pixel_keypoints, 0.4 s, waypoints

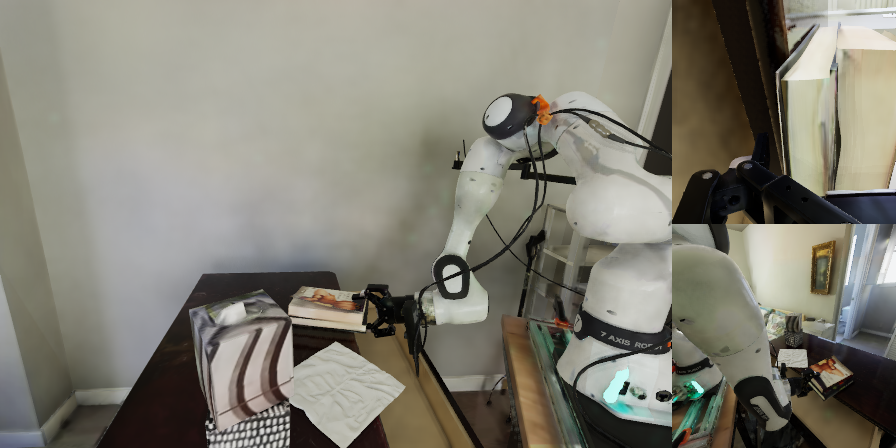R 52 248 919, -95 13 27, -19 -96 -22, 88. Camera 513, 4 -96 -27

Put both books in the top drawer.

R561627499521646494516614503
